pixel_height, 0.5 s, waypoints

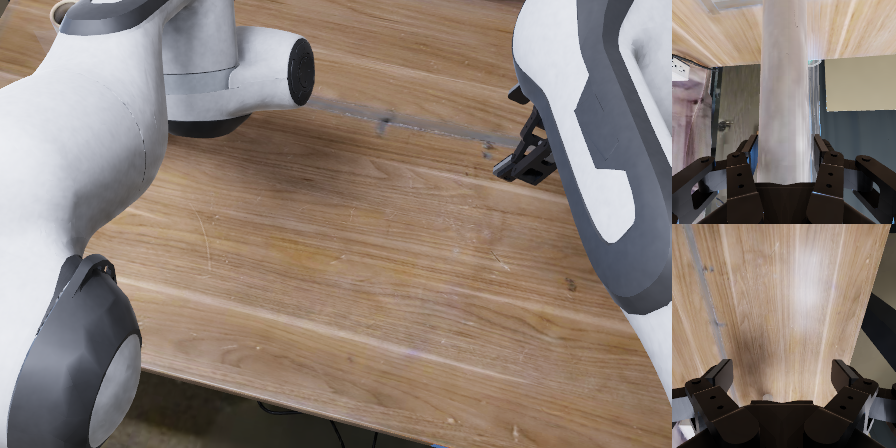R 177 677 405, -34 94 8, -25 0 -97, 85. L -309 802 594, -84 40 37, -40 1 -92, 46. Camera 1042, 0 91 41, 100 0 0

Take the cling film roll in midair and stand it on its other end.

R511134365500500500499 L100055248500499500539
